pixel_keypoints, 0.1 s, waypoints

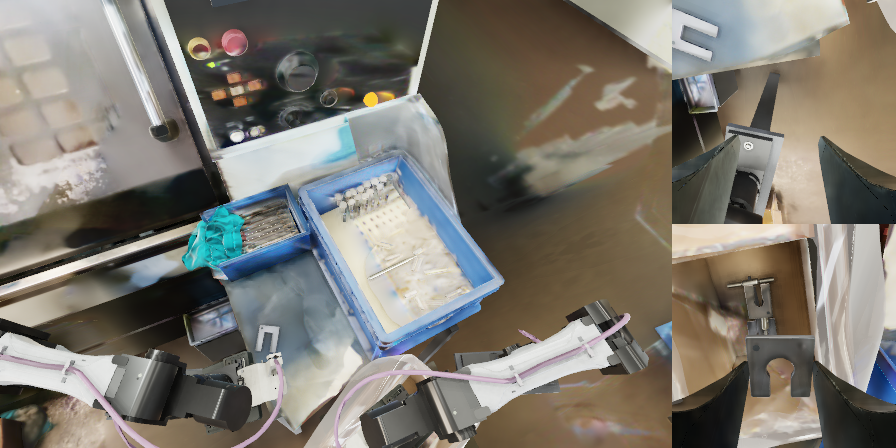R 118 380 748, -28 60 75, -58 -72 37, 48. L -186 318 720, 39 31 87, 26 87 -43, 58. Camera 1068, 0 -46 -89

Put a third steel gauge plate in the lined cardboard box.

R605770539577801542569786519 L361748529414763532397701529
